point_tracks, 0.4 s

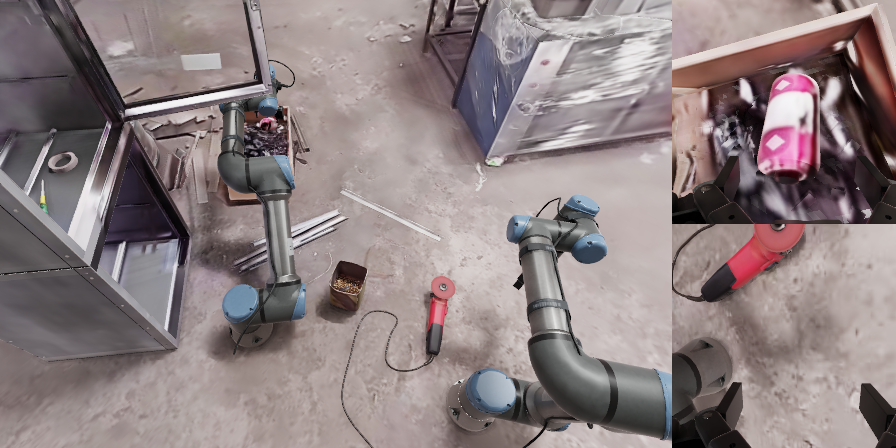R 578 179 1219, -25 74 62, 66 -35 67, 88. L -313 -482 1786, -13 34 93, 97 25 5, 88. Camera 1357, 0 -57 -82
0: (543.1, 254.7, 1.144)
1: (514.9, 289.1, 1.183)
2: (526.6, 273.8, 1.255)
10: (266.9, 102.4, 1.675)
11: (279.1, 122.0, 1.789)
12: (256.2, 115.8, 1.784)

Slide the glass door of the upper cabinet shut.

0: (543.1, 254.6, 1.144)
1: (514.9, 289.0, 1.183)
2: (526.5, 273.7, 1.255)
10: (265.8, 96.6, 1.650)
11: (274.0, 115.5, 1.763)
12: (259.4, 111.6, 1.760)
